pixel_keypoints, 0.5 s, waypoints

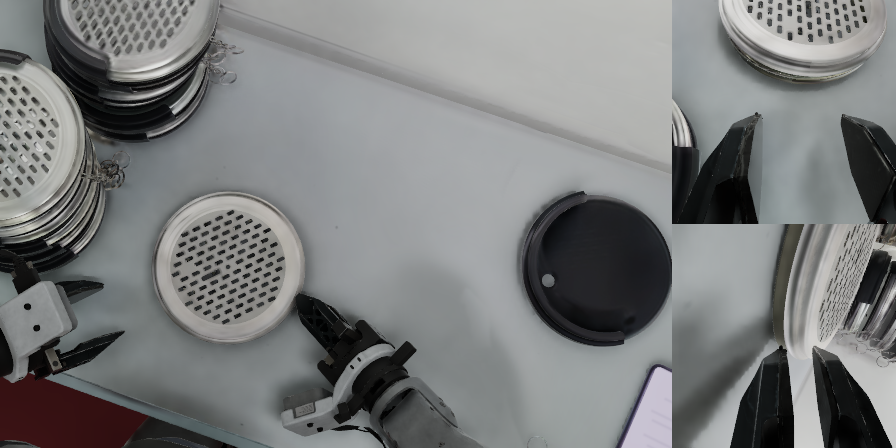R -26 78 965, -58 -58 57, -44 -36 -82, 13. L -220 84 948, 72 -25 65, 45 88 -17, 44. Camera 991, 0 -17 -98

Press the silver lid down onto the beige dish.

R552762462488643471474625476 L151694500283680499254584500
